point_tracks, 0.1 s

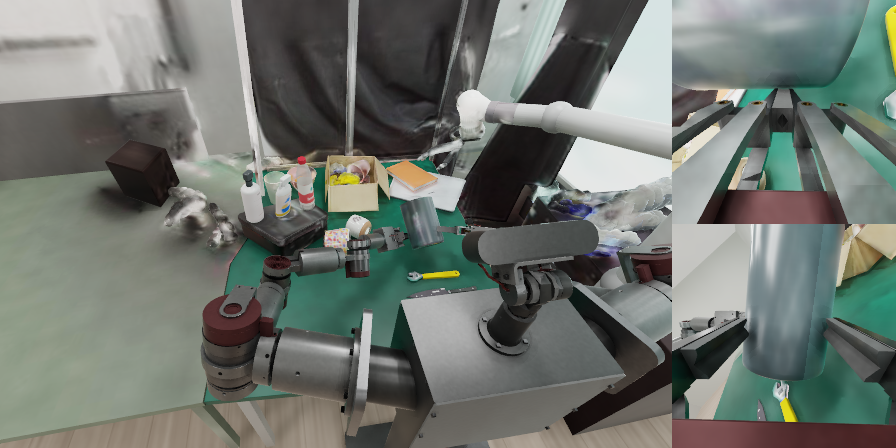R 381 17 1219, -95 -9 29, 29 1 96, 83. L 264 50 1238, 58 -3 82, 23 96 -13, 0. Camera 1004, -1 -72 -69
0: (469.6, 231.5, 1.183)
1: (435.9, 228.5, 1.169)
2: (435.7, 228.3, 1.268)
10: (390.6, 238.8, 1.140)
11: (404.8, 239.3, 1.236)
12: (403.5, 234.3, 1.239)

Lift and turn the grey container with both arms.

0: (469.8, 232.3, 1.182)
1: (436.2, 231.9, 1.168)
2: (435.6, 228.5, 1.262)
10: (391.3, 238.2, 1.136)
11: (405.6, 238.6, 1.233)
12: (404.7, 233.5, 1.234)
